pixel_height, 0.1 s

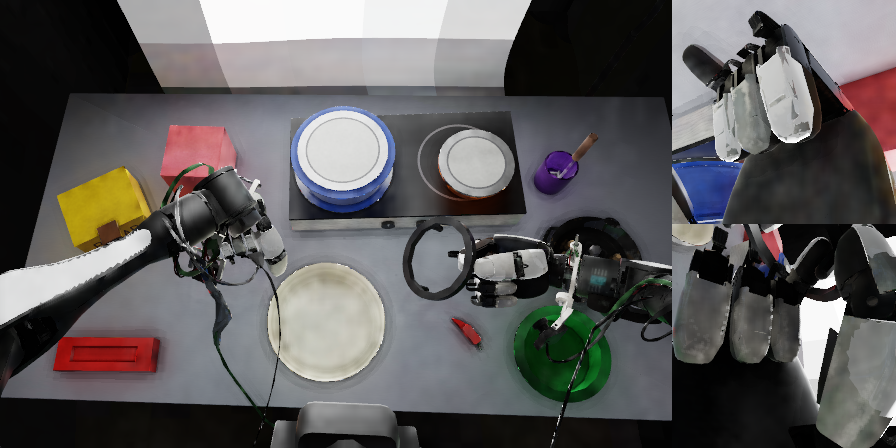R 159 662 192, -68 -68 28, 60 -73 -32, 8, tips 44 88 63, 46 54 69, 26 75 5, 39 74 -10, 51 73 -28. L -132 813 243, 58 70 -41, -42 69 59, 21, tips 19 -95 76, 19 -48 77, 18 -73 13, 35 -73 3, 51 -72 -7. Camera 870, -3 93 36, 100 4 0

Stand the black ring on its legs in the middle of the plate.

R449267204500500501492t500500500i500500500 L270260071506497498509t500499500
